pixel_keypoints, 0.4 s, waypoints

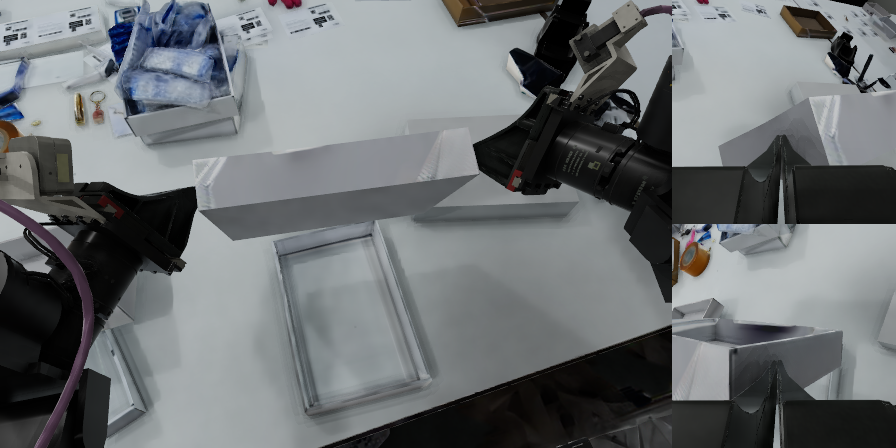R 154 -82 481, -60 -47 65, 75 -6 66, 0. L -152 -31 441, 32 -81 49, 86 3 -50, 0. Camera 703, 0 -48 -88

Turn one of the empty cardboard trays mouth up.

R709505603605436549613432551 L331665616397517575384512575
